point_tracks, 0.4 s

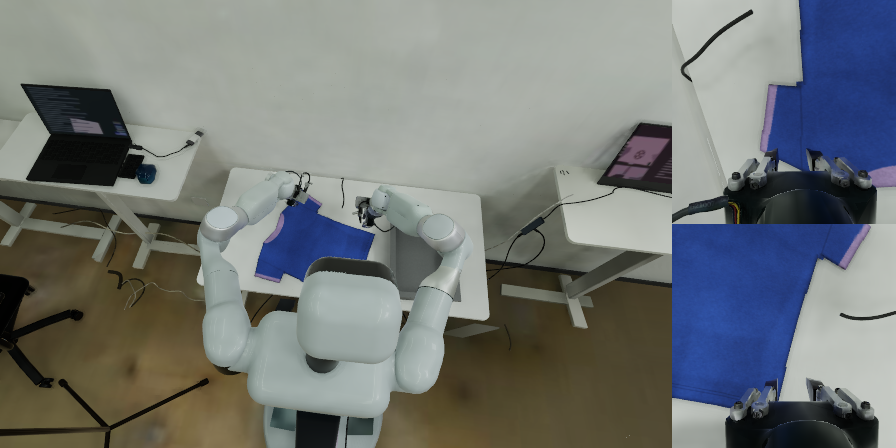R 118 -5 1578, -20 28 94, 12 -94 31, 36. L -163 -108 1642, 13 12 98, -44 90 -5, 34. Camera 1466, 2 -47 -88
0: (371.9, 214.2, 1.466)
1: (362.9, 228.9, 1.570)
2: (364.2, 216.6, 1.587)
10: (292.6, 194.4, 1.524)
11: (296.5, 205.1, 1.641)
12: (301.9, 194.2, 1.643)

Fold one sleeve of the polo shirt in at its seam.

0: (371.8, 214.2, 1.466)
1: (362.9, 228.9, 1.570)
2: (364.1, 216.7, 1.587)
10: (305.0, 195.3, 1.549)
11: (306.7, 202.7, 1.669)
12: (312.9, 193.4, 1.668)
